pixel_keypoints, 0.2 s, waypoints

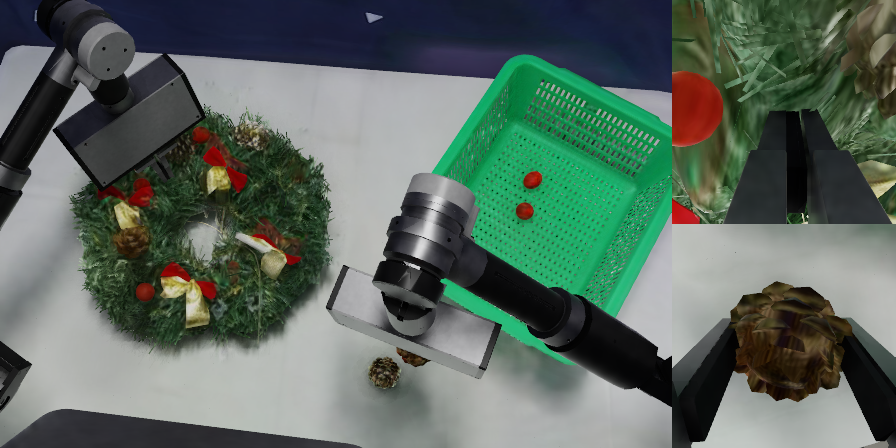R 88 129 863, 12 29 95, 92 34 -22, 37. L -215 -58 1014, 16 49 86, 77 -60 20, 0. Camera 974, 0 -38 -92

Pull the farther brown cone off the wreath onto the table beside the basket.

R577649502572671497588682507 L298352501340429501327443501
